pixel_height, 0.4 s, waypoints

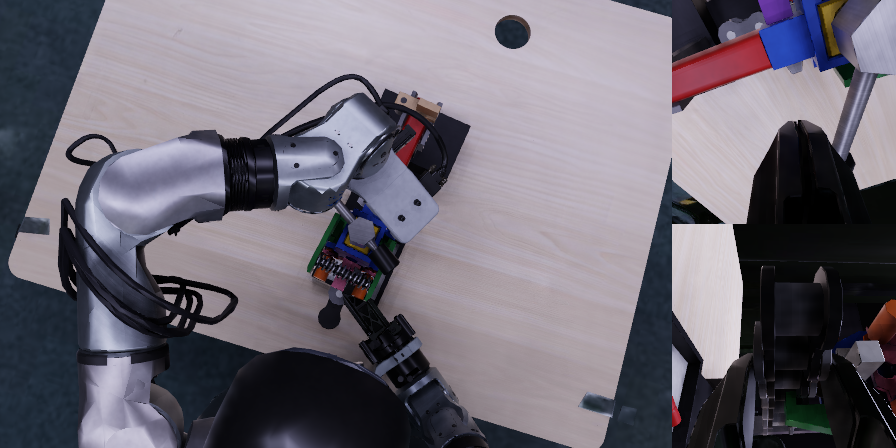R 14 986 94, -59 -2 81, 0 -100 -3, 31. L 15 834 189, -2 100 0, -72 -2 -69, 0. Camera 1082, 0 99 17, 100 0 0

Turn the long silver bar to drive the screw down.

R348286097500500500469 L350180244500500500500
